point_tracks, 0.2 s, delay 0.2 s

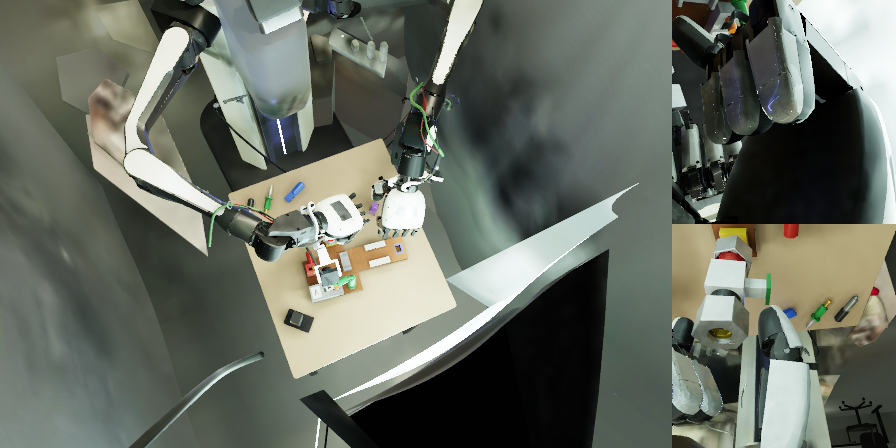R -14 3 1365, -24 -28 93, -92 37 -12, 54, tips 42 113 68, 46 34 75, 22 75 5, 35 74 -9, 46 75 -28. L 100 -36 1391, -78 8 62, 8 100 -2, 34, tips 38 -104 73, 39 -44 75, 22 -73 14, 36 -74 -2, 51 -73 -16. Camera 1452, 0 -28 -96
0: (343.1, 241.5, 1.254)
1: (344.8, 219.3, 1.370)
2: (315.2, 231.3, 1.361)
3: (0.042, 0.113, 0.068)
4: (0.046, 0.034, 0.075)
5: (0.022, 0.075, 0.005)
6: (0.035, 0.074, -0.009)
7: (0.046, 0.075, -0.028)
10: (422.7, 204.0, 1.316)
11: (379.3, 220.2, 1.390)
12: (377.4, 197.5, 1.391)
13: (0.038, -0.104, 0.073)
14: (0.039, -0.044, 0.075)
15: (0.022, -0.073, 0.014)
16: (0.036, -0.074, -0.002)
17: (0.051, -0.073, -0.016)

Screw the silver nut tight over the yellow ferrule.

0: (353.1, 236.5, 1.256)
1: (344.6, 214.4, 1.371)
2: (318.3, 236.0, 1.356)
10: (422.8, 203.9, 1.317)
11: (379.4, 221.4, 1.390)
12: (377.3, 196.3, 1.392)
13: (0.038, -0.103, 0.073)
14: (0.039, -0.045, 0.075)
